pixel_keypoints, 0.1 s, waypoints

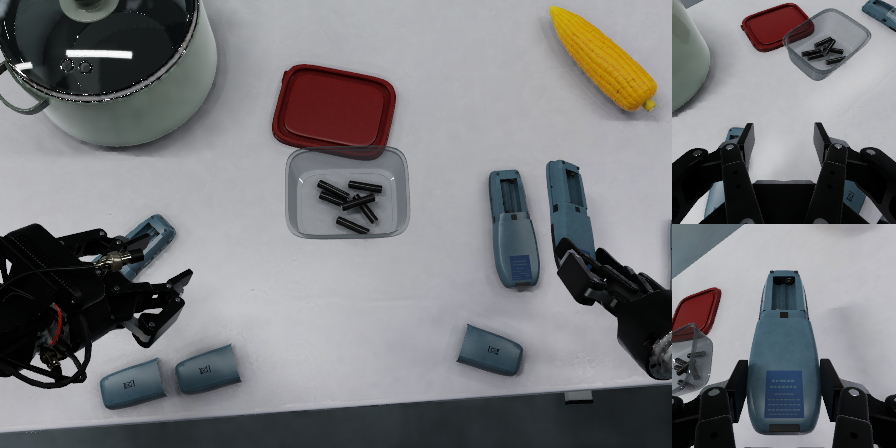R 270 33 804, -29 -51 81, 86 23 46, 53. L -184 39 782, 46 -30 84, 76 62 -20, 59. Camera 877, -1 -31 -95

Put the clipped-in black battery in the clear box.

R820658529754549543779555513 L245621499357593500300520501
